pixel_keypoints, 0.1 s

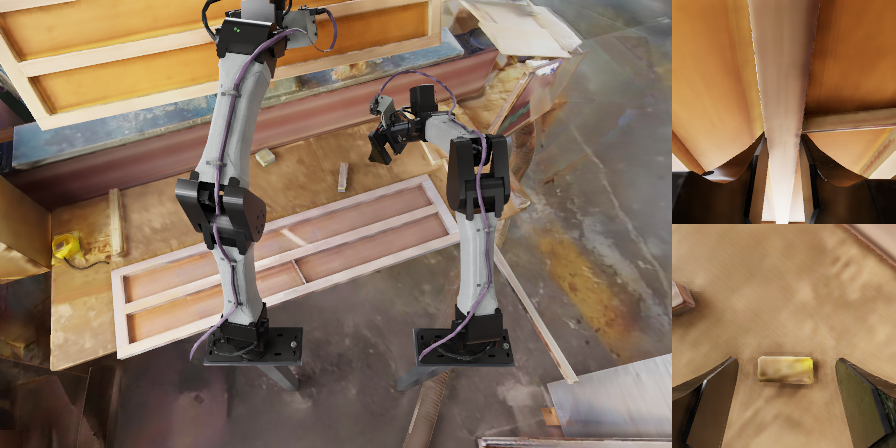R 122 -220 1064, -68 -3 73, 50 -75 43, 79. L -194 -376 717, -30 -53 80, 13 80 58, 24. Camera 856, 0 -48 -88

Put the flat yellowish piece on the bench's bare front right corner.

R576386513536410517551380512 L407224500402220490400204510
